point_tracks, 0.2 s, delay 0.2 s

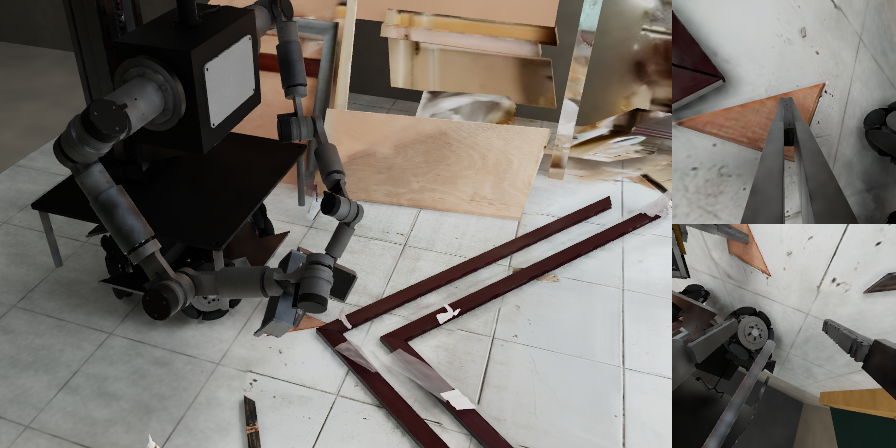R -158 195 1473, -42 40 82, -20 84 -51, 91. L -97 242 1677, -46 87 17, -87 -41 -26, 0. Camera 1166, 0 -83 -56
0: (283.1, 295.7, 1.375)
1: (270.1, 290.5, 1.502)
2: (257.3, 336.5, 1.444)
10: (318.9, 280.0, 1.656)
11: (293.5, 319.9, 1.674)
12: (300.7, 322.9, 1.679)

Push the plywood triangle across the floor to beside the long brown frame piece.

0: (283.1, 295.7, 1.375)
1: (270.1, 290.4, 1.502)
2: (257.2, 336.6, 1.444)
10: (336.9, 271.4, 1.686)
11: (311.2, 310.1, 1.706)
12: (318.1, 313.1, 1.711)
